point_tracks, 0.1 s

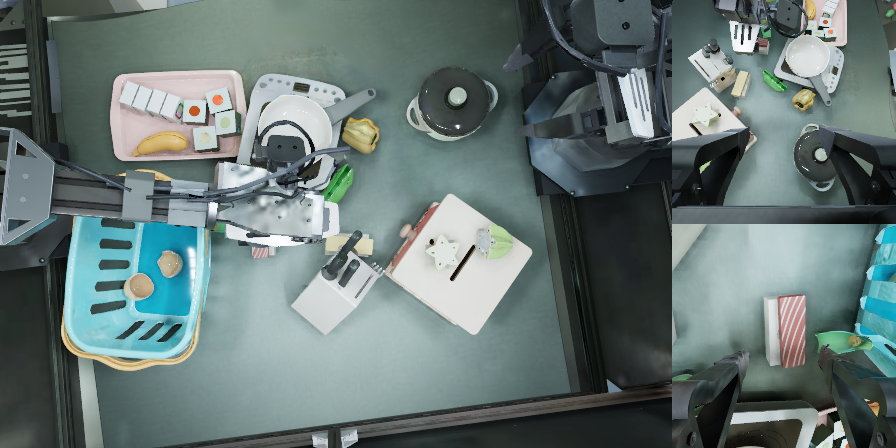R -101 10 707, -32 6 95, -95 1 -32, 55. L 194 -133 487, -65 15 74, -14 -99 7, 62. Camera 774, 0 -7 -100
0: (287.4, 226.6, 0.593)
1: (294.2, 230.3, 0.719)
2: (245.5, 230.8, 0.695)
10: (652.7, 48.6, 0.398)
11: (513.7, 60.0, 0.490)
12: (527.0, 135.4, 0.484)

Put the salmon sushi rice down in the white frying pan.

0: (284.4, 226.2, 0.605)
1: (292.0, 230.6, 0.730)
2: (243.2, 231.0, 0.706)
10: (644.9, 50.8, 0.403)
11: (510.0, 60.8, 0.496)
12: (523.0, 136.2, 0.491)
